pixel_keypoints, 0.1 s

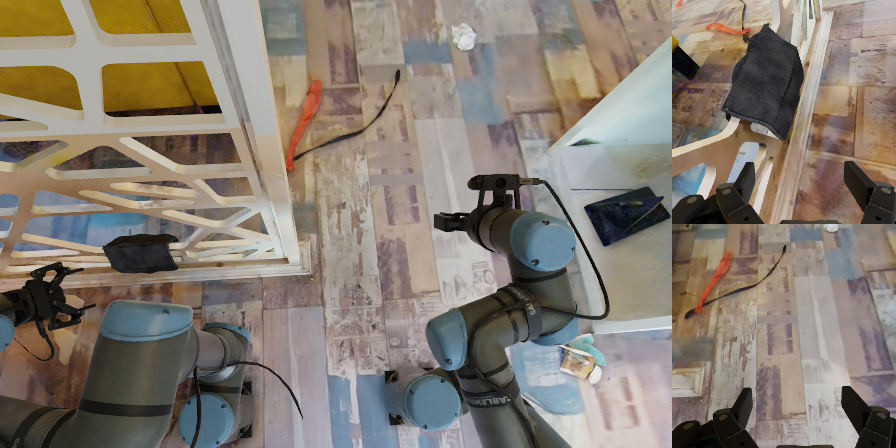R 265 -15 856, -4 -15 99, 100 -3 4, 88. L -607 155 1005, 46 -15 88, 32 95 -1, 87. Camera 1144, 4 -32 -95

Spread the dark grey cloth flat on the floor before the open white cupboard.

L205616522263625519251564517
